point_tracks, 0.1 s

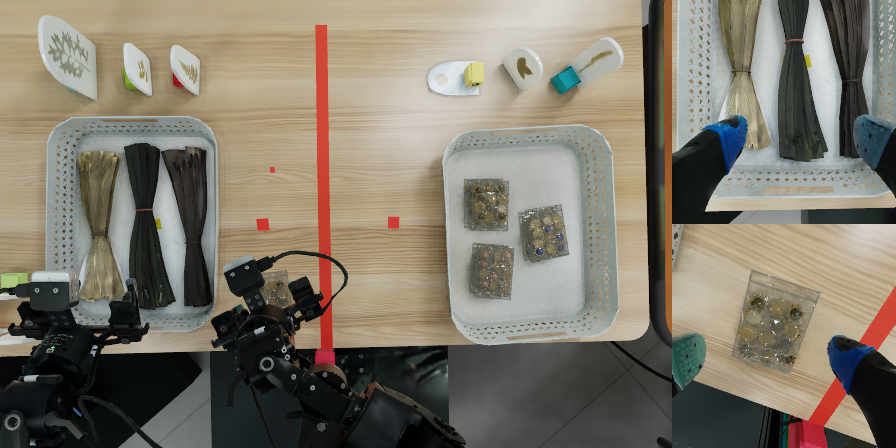R -106 116 799, -14 -21 97, 91 -41 4, 78. L -316 83 697, -1 -58 82, 100 0 1, 70. Camera 855, 1 0 -100
0: (268.7, 330.1, 0.683)
1: (239.3, 311.8, 0.797)
2: (296.6, 285.5, 0.801)
10: (66.3, 353.8, 0.599)
11: (136.5, 284.6, 0.698)
12: (70.3, 284.9, 0.697)

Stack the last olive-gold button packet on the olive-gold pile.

0: (270.6, 324.3, 0.712)
1: (241.4, 307.5, 0.826)
2: (298.0, 283.0, 0.830)
10: (66.1, 353.7, 0.599)
11: (136.4, 284.6, 0.698)
12: (70.3, 285.0, 0.697)
